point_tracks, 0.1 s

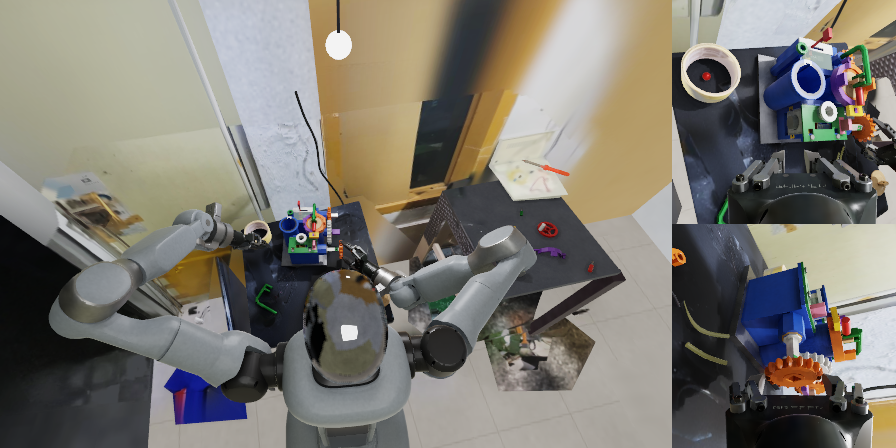R 22 94 1319, -69 -47 54, -1 -75 -66, 68. L -243 76 1208, 49 22 84, 86 -25 -44, 24. Camera 1247, -2 -54 -84
0: (365.7, 266.5, 1.254)
1: (341.7, 257.4, 1.349)
2: (341.9, 240.7, 1.290)
10: (239.3, 239.6, 1.107)
11: (269.9, 244.8, 1.198)
12: (259.8, 247.6, 1.218)

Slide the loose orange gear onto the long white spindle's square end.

0: (364.4, 266.4, 1.255)
1: (340.6, 255.7, 1.344)
2: (340.6, 242.3, 1.296)
10: (239.4, 239.6, 1.107)
11: (270.0, 244.7, 1.198)
12: (259.8, 247.6, 1.218)
